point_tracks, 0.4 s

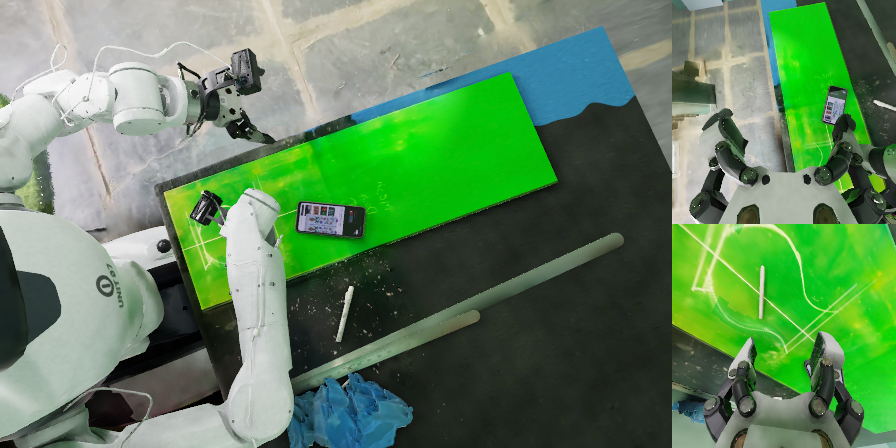R -193 9 1110, -18 6 98, 46 -88 13, 77. L -129 -222 929, 79 -9 60, 21 97 -14, 120. Camera 1162, 1 -14 -99
0: (252.7, 225.0, 0.992)
1: (241.9, 246.4, 1.104)
2: (262.5, 209.3, 1.117)
10: (209.4, 105.0, 0.857)
11: (275.9, 143.1, 0.919)
12: (261.8, 75.0, 0.939)

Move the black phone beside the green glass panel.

0: (280.3, 217.6, 0.992)
1: (269.0, 248.5, 1.102)
2: (289.6, 197.8, 1.118)
